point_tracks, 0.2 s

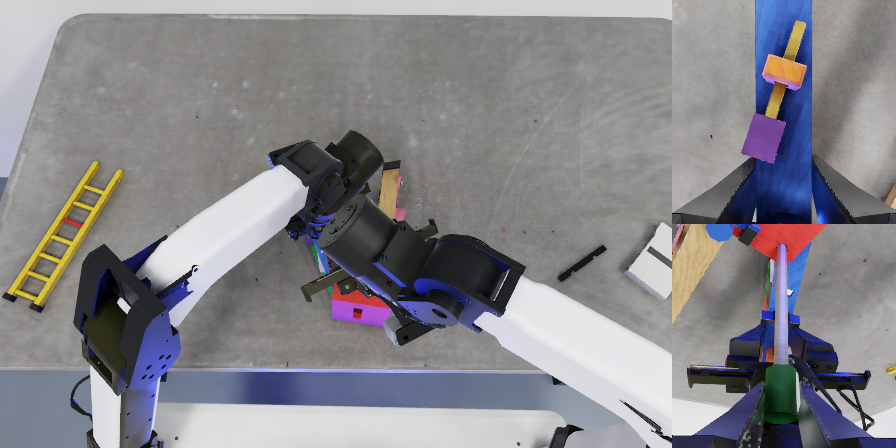R 18 29 635, -26 -11 96, -89 41 -20, 16. L -36 -11 805, -11 14 99, 93 -33 15, 26. Camera 839, 0 -41 -91
0: (384.8, 264.3, 0.520)
1: (363.1, 240.9, 0.639)
2: (338.0, 252.9, 0.632)
10: (318.6, 203.8, 0.686)
11: (326.7, 212.3, 0.808)
12: (299.6, 221.9, 0.801)

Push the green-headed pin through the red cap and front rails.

0: (384.4, 265.1, 0.522)
1: (357.6, 244.0, 0.639)
2: (343.5, 250.7, 0.635)
10: (319.9, 203.4, 0.687)
11: (320.6, 214.8, 0.806)
12: (308.6, 219.0, 0.803)
